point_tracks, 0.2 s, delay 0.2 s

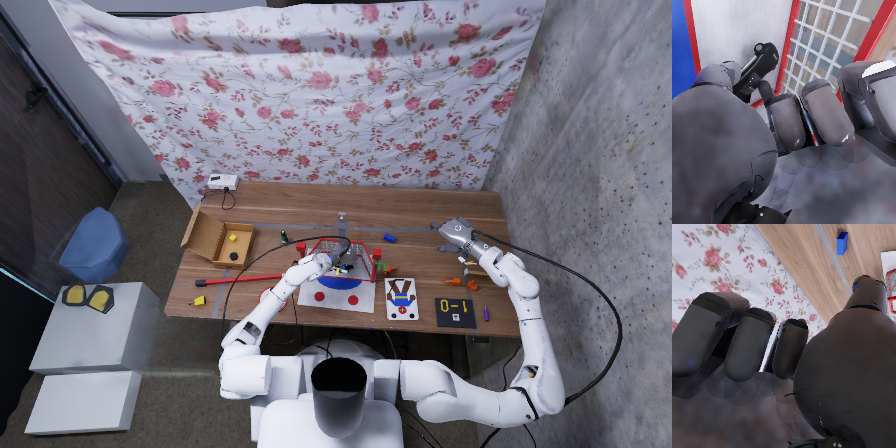R 362 51 1299, -10 18 98, 26 95 -15, 64, tips -47 -125 238, -48 -203 238, -13 -139 139, 5 -144 129, 24 -149 124. L 38 173 1534, -15 36 92, 58 -72 38, 22, tips -53 154 222, -56 189 226, -25 148 130, -6 152 122, 13 163 111. Camera 1426, -1 -57 -82
0: (452.1, 233.0, 1.181)
1: (434.5, 226.9, 1.305)
2: (441.7, 249.7, 1.293)
3: (-0.047, -0.125, 0.238)
4: (-0.048, -0.203, 0.238)
5: (-0.013, -0.139, 0.139)
6: (0.005, -0.144, 0.129)
7: (0.024, -0.149, 0.124)
10: (350.4, 257.5, 1.423)
11: (347.9, 261.6, 1.542)
12: (342.2, 269.2, 1.526)
13: (-0.053, 0.154, 0.222)
14: (-0.056, 0.189, 0.226)
15: (-0.025, 0.148, 0.130)
16: (-0.006, 0.152, 0.122)
17: (0.013, 0.163, 0.111)

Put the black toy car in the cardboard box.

0: (452.1, 233.0, 1.181)
1: (434.6, 227.0, 1.305)
2: (441.7, 249.6, 1.293)
10: (331.0, 274.8, 1.368)
11: (327.4, 280.4, 1.481)
12: (325.1, 284.7, 1.473)
13: (-0.053, 0.154, 0.223)
